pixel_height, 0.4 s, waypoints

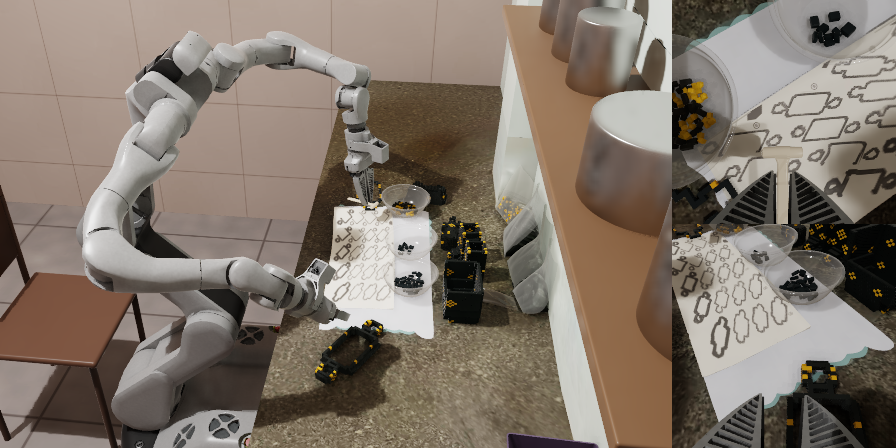R 9 1171 1318, 42 72 55, 80 0 -61, 31. L 96 1181 1857, 14 99 -10, -59 0 -81, 12. Camera 1262, 0 56 83, 100 0 0

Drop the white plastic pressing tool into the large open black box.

R345285111474482461501 L370199118497502503496
